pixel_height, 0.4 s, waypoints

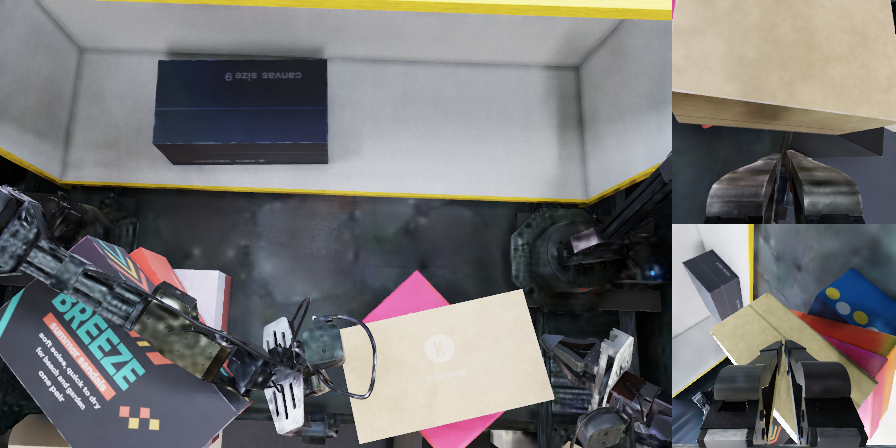R 322 775 -23, -68 58 46, 16 72 -67, 0. L -13 780 -82, 61 77 -21, 21 -40 -89, 0. Camera 989, 0 98 20, 100 0 0

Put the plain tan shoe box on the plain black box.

R547343213501500501500 L326385219499501497500
